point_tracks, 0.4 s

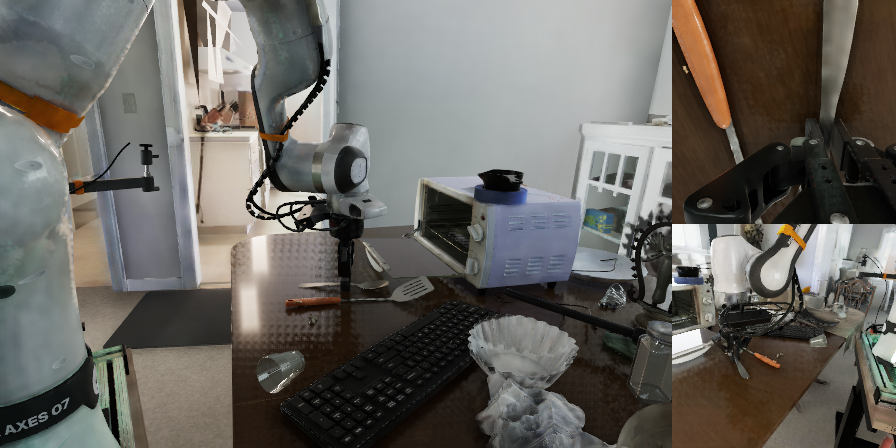R 21 134 904, -1 96 28, 10 -28 96, 14. Camera 394, 1 -96 -28
0: (346.4, 232.6, 0.870)
1: (344.7, 286.7, 0.888)
2: (345.9, 280.4, 0.920)

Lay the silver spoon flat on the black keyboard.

0: (342.8, 225.7, 0.864)
1: (341.5, 279.0, 0.889)
2: (342.2, 275.4, 0.908)
